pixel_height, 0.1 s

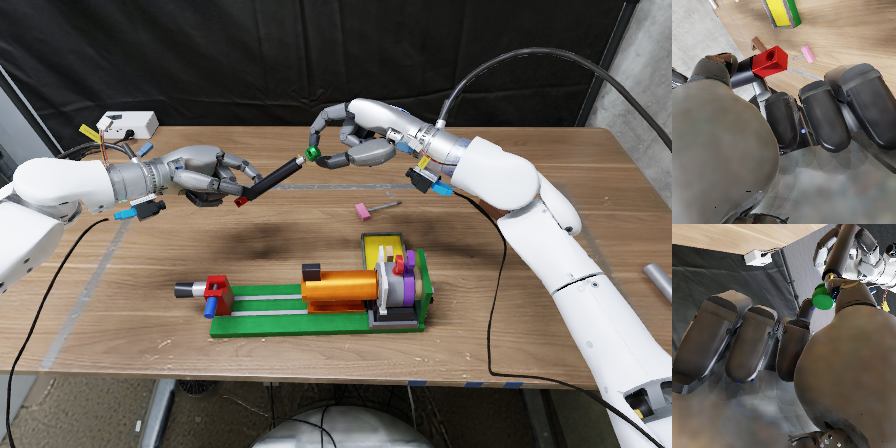R -38 368 480, -81 59 -4, 26 29 -92, 19, tips -54 -151 226, -53 -179 225, -27 -140 130, -8 -146 121, 9 -152 116. L -140 431 463, 85 41 -34, 14 44 89, 17, tips -57 158 216, -58 185 217, -28 152 127, -8 158 118, 9 162 111. Camera 642, -1 74 67, 100 2 0

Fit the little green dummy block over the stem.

R315153272500501501492t500500500i500500500 L257191210500500500492t500499500i500500500m500500500r500500500
